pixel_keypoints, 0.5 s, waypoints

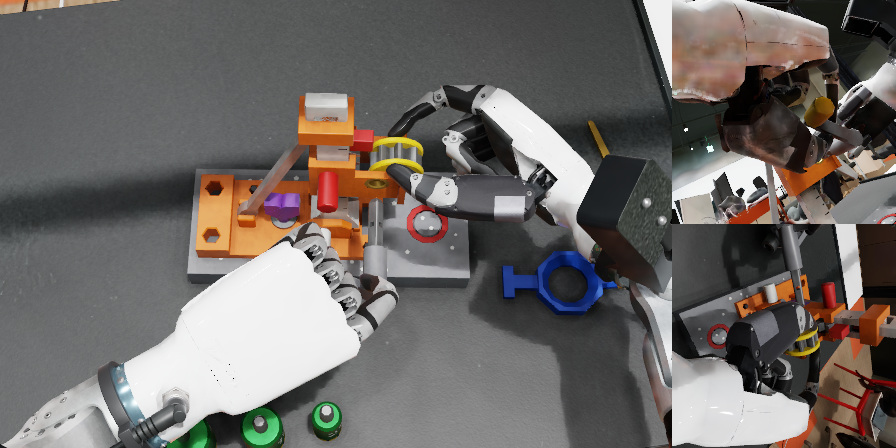R 42 -52 685, -98 4 17, 3 -92 38, 21, tips 11 85 182, 0 122 182, -11 82 116, -28 85 117, -46 87 119. L 15 39 651, 50 -37 78, -76 24 60, 10, tips 6 -88 181, -4 -117 177, -16 -83 118, -33 -83 117, -51 -87 118. Camera 769, 0 -39 -92

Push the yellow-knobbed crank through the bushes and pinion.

R713377500541410506542372494t500500500i500500500 L423717499510592495533583505t500500500i500500500
